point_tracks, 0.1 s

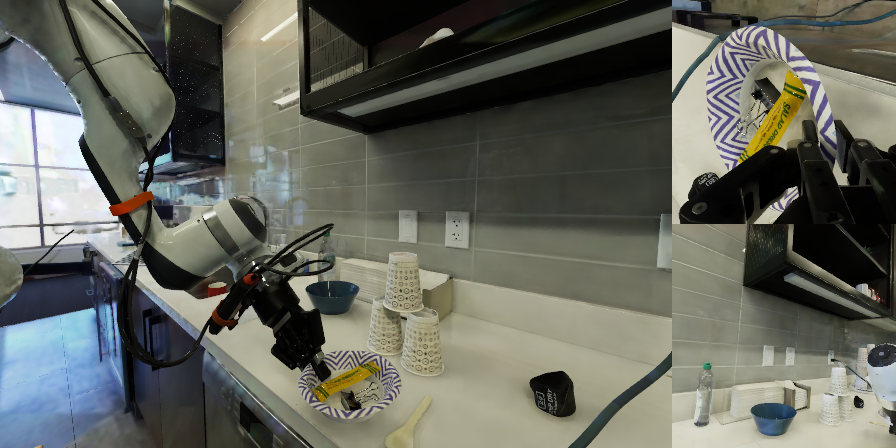R -28 244 443, 59 72 -38, -56 69 45, 13. Camera 346, 0 -100 -8
0: (281.6, 311.9, 0.488)
1: (324.5, 369.1, 0.435)
2: (313.8, 378.0, 0.450)

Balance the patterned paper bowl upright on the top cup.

0: (292.7, 272.7, 0.506)
1: (338.3, 321.0, 0.463)
2: (326.9, 331.4, 0.476)
